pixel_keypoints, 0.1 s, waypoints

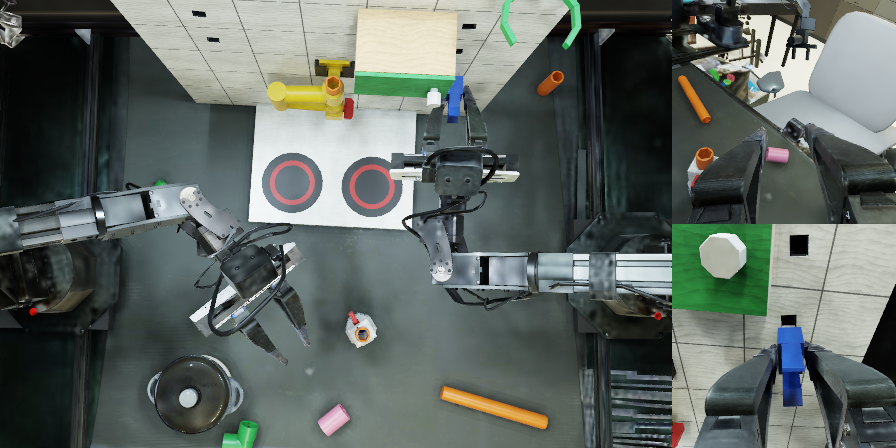R 147 -160 692, 5 -99 10, 99 4 -14, 18. L -54 155 698, 56 82 12, -75 57 -35, 30. Camera 949, -1 -9 -100

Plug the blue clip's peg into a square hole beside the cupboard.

R614438497610295497626296500 L397573485437712481471671482
